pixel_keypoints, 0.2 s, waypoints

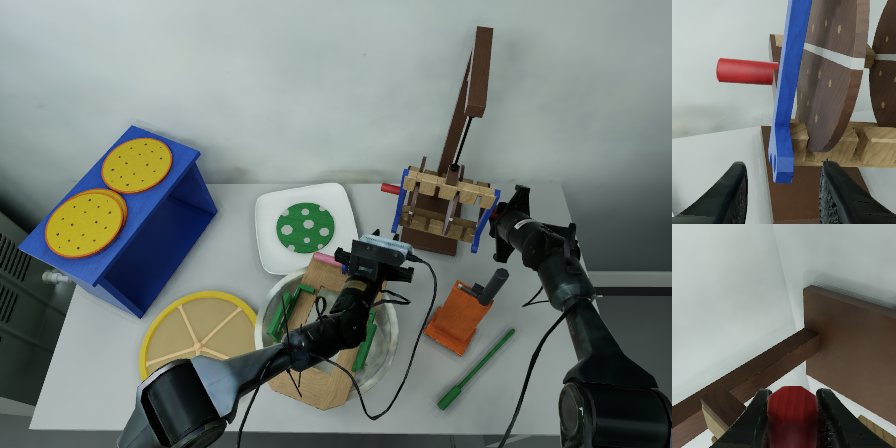R 318 -20 884, -2 -29 96, -21 94 28, 17. L 92 28 841, 38 -63 68, 92 24 -30, 29. Camera 944, -2 -51 -86

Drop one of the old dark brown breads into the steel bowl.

R686513500663477503659492497 L538594489572524486543513484
